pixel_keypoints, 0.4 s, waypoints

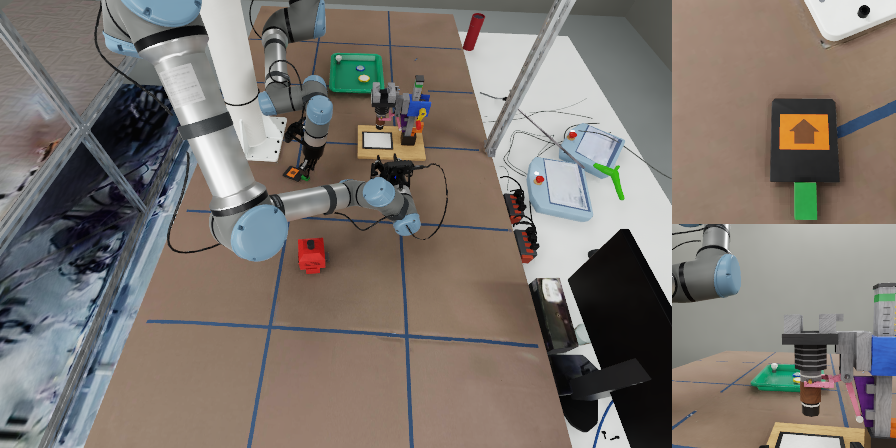R 173 -227 1175, -10 -75 66, 99 -9 4, 54. L -102 -198 1284, -18 47 86, 47 -73 50, 38. Camera 1005, 1 -57 -82

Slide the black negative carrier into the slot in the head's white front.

R557436500539403500563400500 L475400529476420529467438525
